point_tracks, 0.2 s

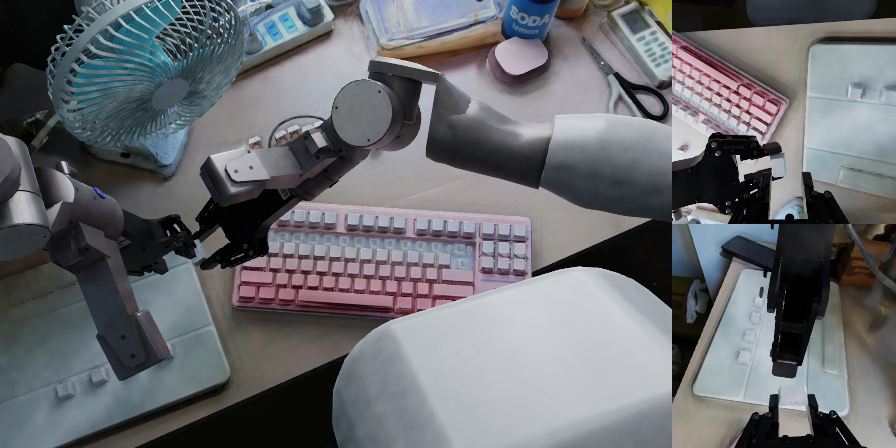R -149 30 948, -73 55 40, -49 -84 26, 25. L -175 35 894, 31 24 92, -87 46 17, 28. Camera 986, 0 -38 -93
0: (279.8, 190.2, 0.900)
1: (213.9, 266.9, 0.942)
2: (196.2, 233.4, 0.954)
10: (110.1, 231.5, 0.784)
11: (153.9, 267.3, 0.898)
12: (191.5, 246.9, 0.890)

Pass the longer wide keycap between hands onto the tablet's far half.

0: (289.4, 209.7, 0.912)
1: (209.8, 275.2, 0.942)
2: (199.9, 249.0, 0.954)
10: (120.1, 231.5, 0.795)
11: (162.3, 266.8, 0.909)
12: (199.7, 246.4, 0.901)
